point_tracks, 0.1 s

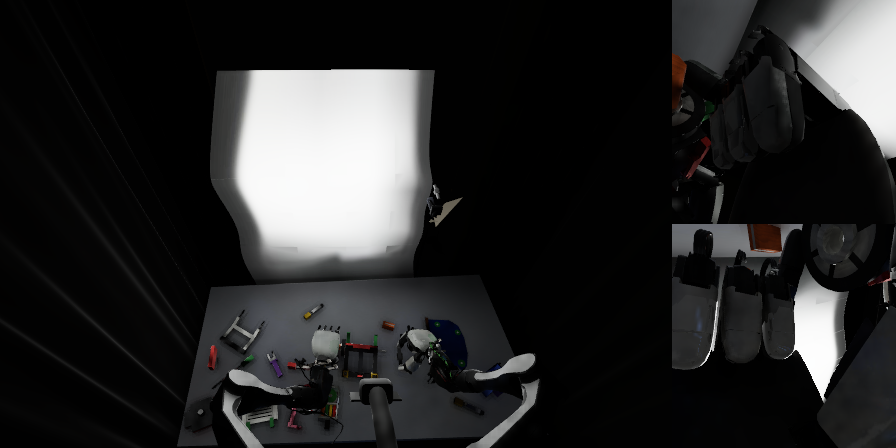R 233 470 1147, -76 45 47, -4 69 -72, 59, tips 29 118 76, 32 34 83, 25 75 10, 40 75 -2, 55 74 -18. L -6 454 1190, 65 27 71, 3 -94 33, 19, tips 35 -96 68, 35 -50 70, 16 -73 11, 31 -72 -4, 44 -72 -18. Camera 1193, -2 -71 -71
0: (431.8, 347.0, 1.090)
1: (400.3, 345.3, 1.175)
2: (402.7, 367.2, 1.119)
3: (0.029, 0.118, 0.076)
4: (0.032, 0.034, 0.083)
5: (0.025, 0.075, 0.010)
6: (0.040, 0.075, -0.002)
7: (0.055, 0.074, -0.018)
10: (311.6, 346.8, 1.105)
11: (334.5, 341.0, 1.197)
12: (334.2, 352.3, 1.184)
13: (0.035, -0.096, 0.068)
14: (0.035, -0.050, 0.070)
15: (0.016, -0.073, 0.011)
16: (0.031, -0.072, -0.004)
17: (0.044, -0.072, -0.018)

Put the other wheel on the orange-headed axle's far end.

0: (430.5, 345.6, 1.107)
1: (398.7, 348.3, 1.171)
2: (399.1, 357.2, 1.145)
10: (311.6, 346.8, 1.105)
11: (334.4, 343.8, 1.194)
12: (334.2, 349.6, 1.187)
